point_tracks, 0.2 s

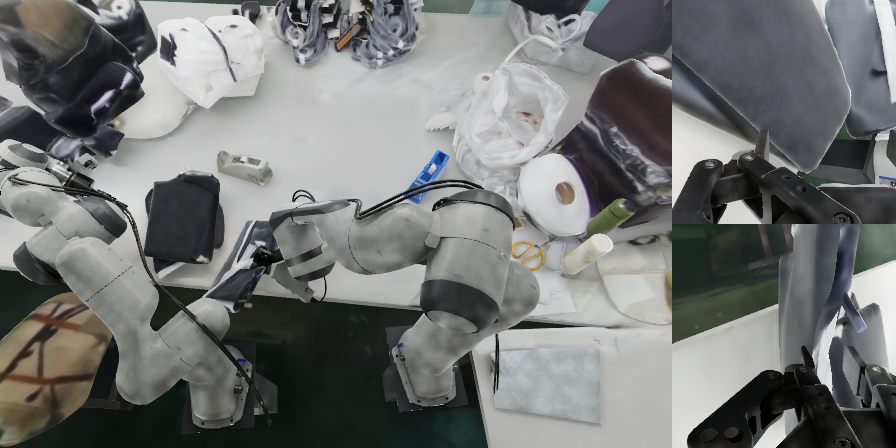R -227 130 1042, -76 29 58, -61 -60 -52, 29. L -685 -50 1165, 77 47 43, 45 7 -89, 88. Camera 1159, -2 -49 -87
0: (286.2, 259.1, 0.972)
1: (264.1, 273.0, 1.054)
2: (251.8, 264.0, 1.029)
10: (86.7, 189.9, 1.114)
11: (124.8, 209.2, 1.117)
12: (127.2, 208.3, 1.213)

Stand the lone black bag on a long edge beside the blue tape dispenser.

0: (280.0, 249.9, 0.946)
1: (255.7, 263.3, 1.023)
2: (250.4, 259.5, 1.014)
10: (86.6, 189.5, 1.123)
11: (125.8, 205.9, 1.126)
12: (127.5, 207.0, 1.221)
